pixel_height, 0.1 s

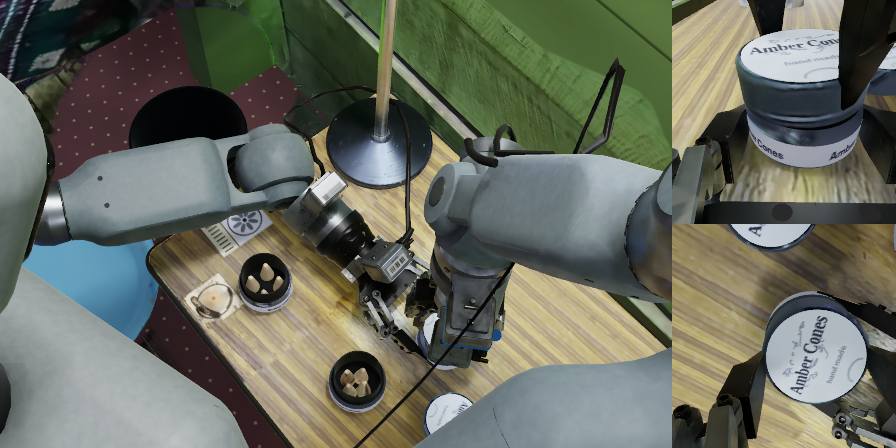R 130 911 321, 1 100 0, -98 1 18, 61. L 131 946 319, 70 27 -66, -69 1 -73, 62. Camera 960, 0 89 45, 100 0 0

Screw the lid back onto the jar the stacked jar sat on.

R448332044500501500493 L446342014500500500489
